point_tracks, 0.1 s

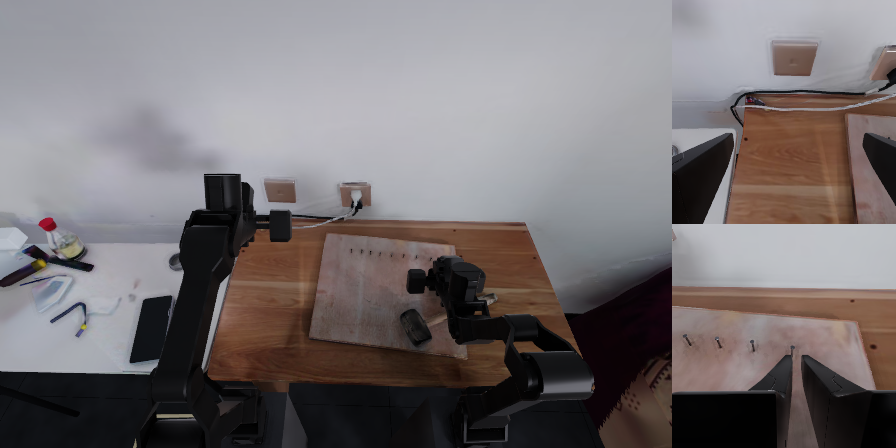R 271 114 908, -1 -43 91, 100 -1 1, 7. L -180 -9 733, 2 -17 99, 100 1 -1, 86. Camera 838, 0 -63 -77
0: (451.4, 293.8, 0.799)
1: (432.2, 266.4, 0.908)
2: (442.1, 266.4, 0.908)
10: (235.8, 230.5, 0.614)
11: (277.3, 220.3, 0.732)
12: (228.5, 219.8, 0.733)

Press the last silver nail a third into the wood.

0: (452.6, 293.0, 0.791)
1: (430.9, 265.9, 0.900)
2: (445.0, 265.8, 0.900)
10: (235.8, 230.6, 0.614)
11: (277.3, 220.3, 0.732)
12: (228.4, 219.8, 0.733)
